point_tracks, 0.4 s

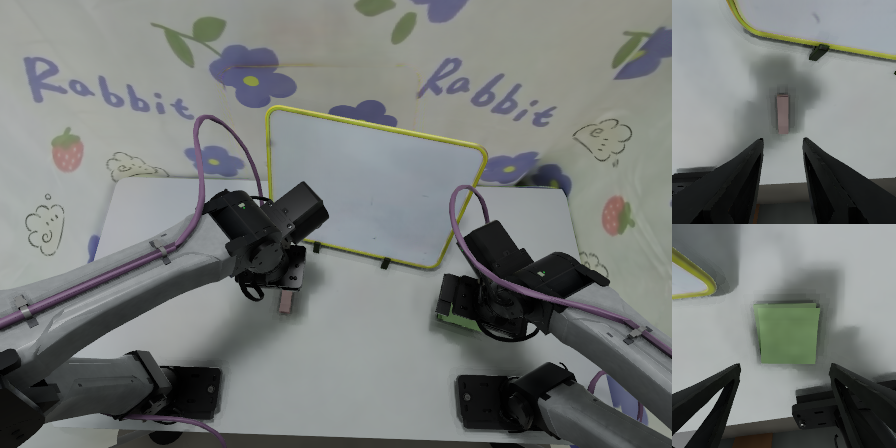R 241 156 623, 0 35 94, 95 30 -11, 89. L -99 92 609, 2 36 93, 100 7 -5, 39. Camera 708, -1 -36 -93
0: (498.8, 300.8, 0.511)
1: (439.6, 300.7, 0.629)
2: (499.6, 320.3, 0.617)
10: (266.0, 258.2, 0.497)
11: (296.8, 277.7, 0.608)
12: (263.4, 275.0, 0.611)

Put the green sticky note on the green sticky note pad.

0: (508.7, 299.1, 0.482)
1: (445.6, 301.2, 0.601)
2: (509.6, 321.7, 0.586)
10: (266.1, 258.1, 0.497)
11: (297.0, 277.7, 0.608)
12: (263.2, 275.0, 0.611)
